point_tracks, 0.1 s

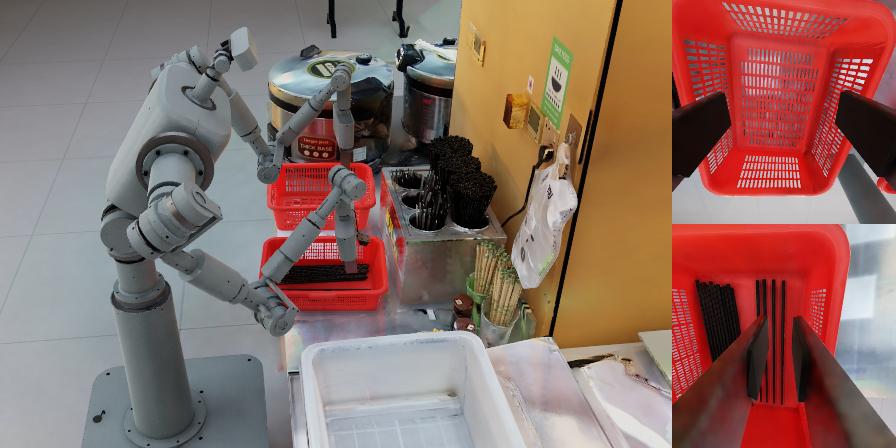R 42 112 1919, 12 75 65, 0 66 -75, 18. L 22 -194 2272, 0 83 56, 14 55 -82, 88. Camera 1320, 0 -83 -56
0: (346.6, 232.6, 1.840)
1: (351.3, 260.6, 1.933)
2: (351.6, 270.6, 1.904)
10: (343.2, 129.0, 2.205)
11: (345.4, 171.3, 2.228)
12: (340.5, 155.0, 2.316)

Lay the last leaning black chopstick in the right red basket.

done
